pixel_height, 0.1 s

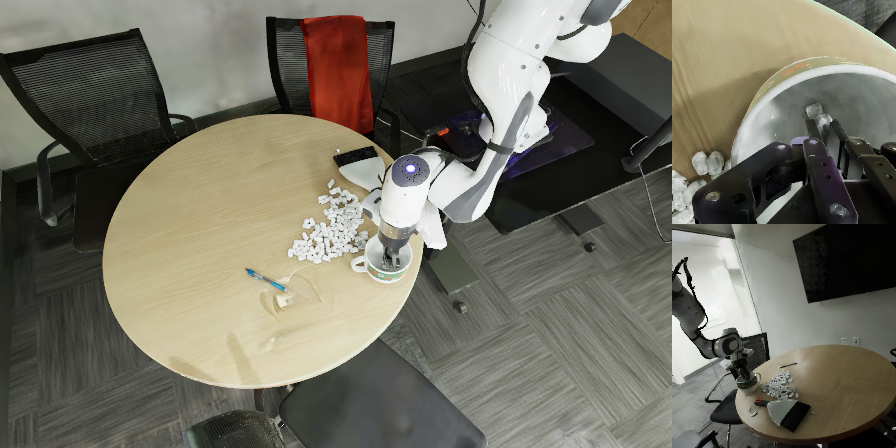R 138 846 451, 1 100 0, 3 0 -100, 12. Camera 897, 0 83 55, 100 0 0

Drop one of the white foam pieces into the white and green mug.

R388259051500500500514
